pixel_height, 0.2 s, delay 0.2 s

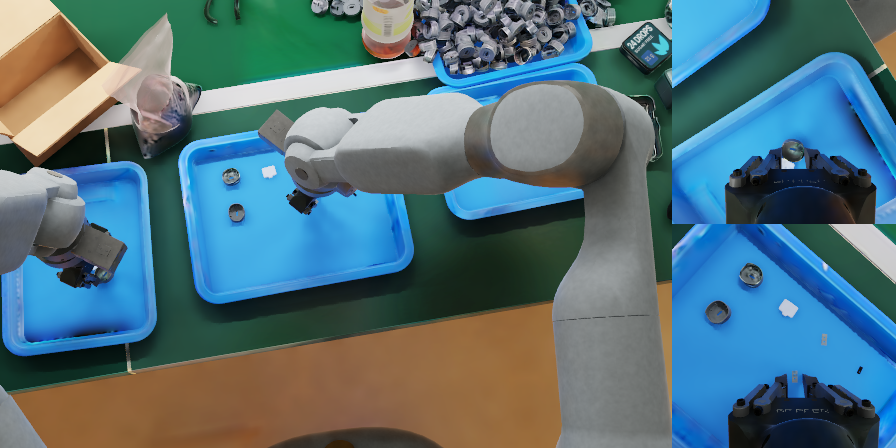R -36 1235 408, -7 99 12, 63 -5 77, 18. L -352 1234 290, 0 100 -1, -41 -1 -91, 27. Camera 1250, 0 96 28, 100 0 0

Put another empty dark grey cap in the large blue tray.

R316194033500498500501 L103270029500500500489
